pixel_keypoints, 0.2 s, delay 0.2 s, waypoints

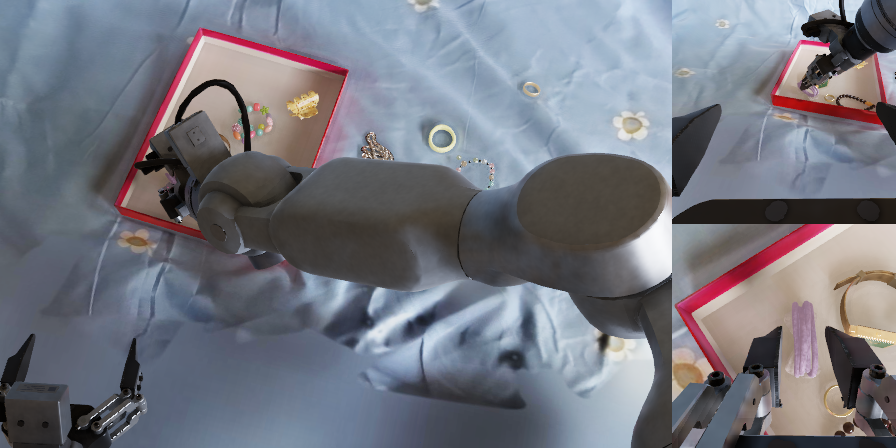R -194 -51 1098, -38 -11 92, 80 -54 27, 30. L -243 110 850, 4 -74 68, 100 5 -1, 98. Camera 997, 0 -46 -89

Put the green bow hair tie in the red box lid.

R384430439332446442385397449
